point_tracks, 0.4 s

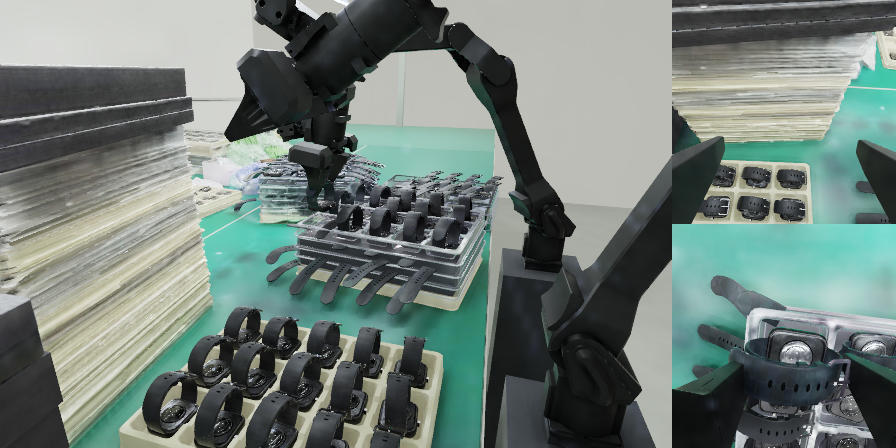R -26 -64 791, -14 92 38, 33 -31 89, 55. L -83 -103 469, -76 49 43, 30 -32 90, 86. Camera 353, 0 -95 -33
0: (330.5, 120.9, 0.746)
1: (313.3, 193.7, 0.757)
2: (328.5, 183.5, 0.824)
10: (344.8, 51.9, 0.417)
11: (278.7, 120.5, 0.516)
12: (231.9, 133.1, 0.421)

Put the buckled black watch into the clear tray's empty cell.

0: (331.4, 124.4, 0.749)
1: (315.0, 196.4, 0.762)
2: (328.5, 187.1, 0.823)
10: (344.7, 52.1, 0.417)
11: (278.6, 120.7, 0.516)
12: (231.8, 133.3, 0.421)
